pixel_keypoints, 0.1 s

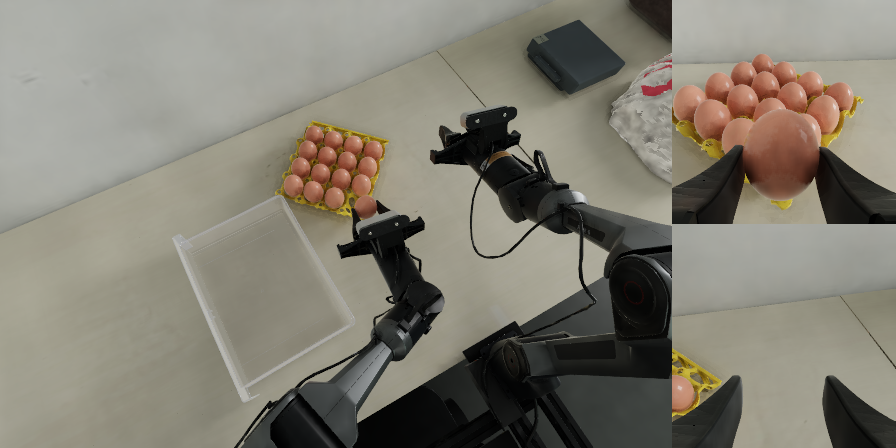R 234 -183 704, -23 -64 73, 97 -24 9, 48. L 60 -24 705, -31 -68 66, 94 -32 11, 42. Camera 755, -1 -39 -92

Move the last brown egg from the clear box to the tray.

R653407500605365500635353500 L555548506543473505517486506
